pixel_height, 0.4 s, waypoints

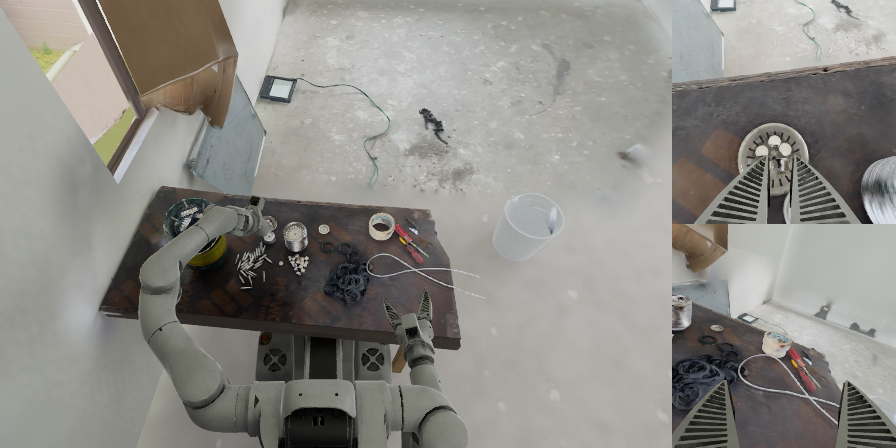R 237 1177 517, -2 36 93, 94 -30 14, 119. L -242 1319 863, 14 86 50, 97 0 -26, 24. Camera 1354, 2 83 55, 100 -2 0

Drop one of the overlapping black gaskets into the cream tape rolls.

L266225041500500500501
